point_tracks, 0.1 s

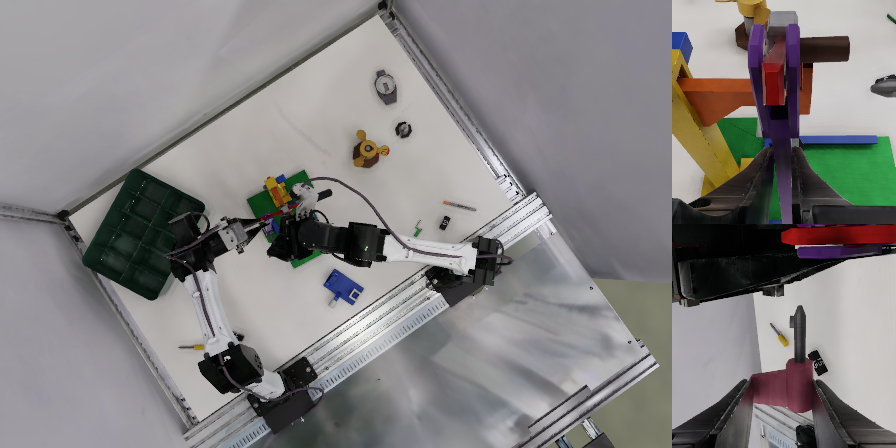R -137 56 1133, -82 -7 57, 57 -22 79, 34. L -178 -4 1208, 87 -45 19, 47 88 -6, 9. Camera 1425, 0 -8 -100
0: (318.3, 253.7, 1.065)
1: (268.8, 251.4, 1.111)
2: (284.4, 245.3, 1.154)
10: (219.3, 244.7, 1.186)
11: (266.6, 227.6, 1.207)
12: (261.3, 217.3, 1.209)

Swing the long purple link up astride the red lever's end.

0: (318.3, 253.7, 1.065)
1: (273.8, 249.5, 1.125)
2: (279.5, 247.2, 1.141)
10: (218.6, 244.9, 1.192)
11: (265.0, 226.5, 1.208)
12: (261.4, 219.3, 1.210)
